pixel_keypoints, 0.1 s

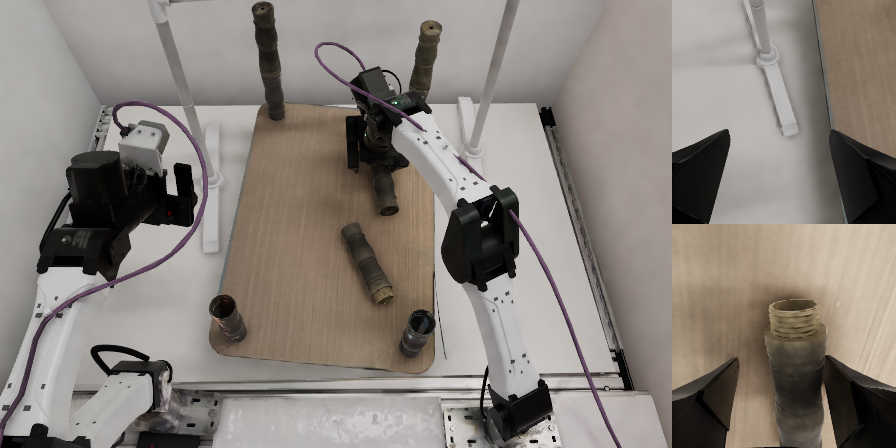R 78 -122 1035, -4 5 100, 100 -5 4, 67. L -280 -53 837, 16 -48 86, 98 17 -9, 80. Camera 961, 1 -50 -87

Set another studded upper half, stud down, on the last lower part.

R550397503522420503561418502 L297504500361460501307447500
